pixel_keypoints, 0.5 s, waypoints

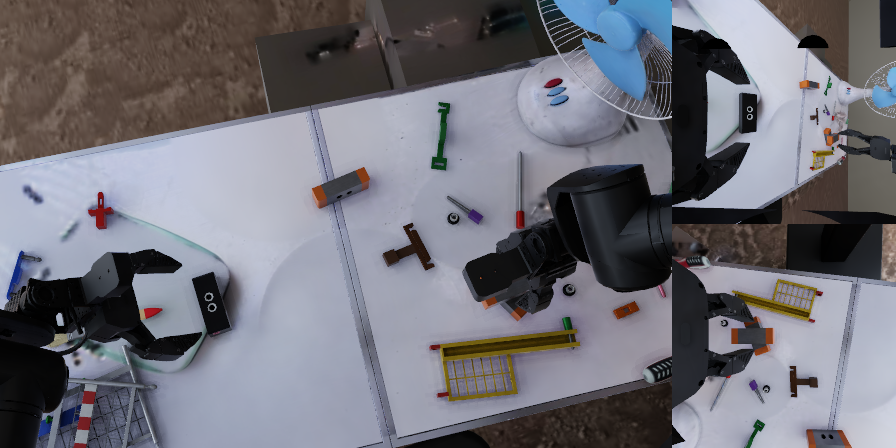R 274 88 1075, 0 34 94, -38 -87 31, 56. L -215 118 1076, 66 2 75, 33 89 -32, 107. Camera 1112, 0 -34 -94

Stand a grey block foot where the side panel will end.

R709544505685599508673569496 L292623500372671501350561499
